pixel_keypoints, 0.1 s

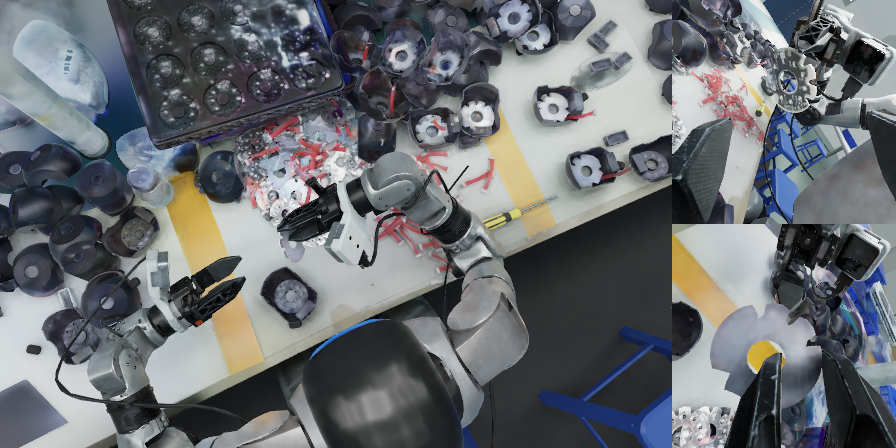R -67 11 771, -86 41 32, -51 -55 -66, 20. L -140 67 775, 84 -54 4, 27 34 -90, 72. Camera 958, 0 -17 -99

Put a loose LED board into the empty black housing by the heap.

R514468498462535523448521542 L313693460398628512369587497
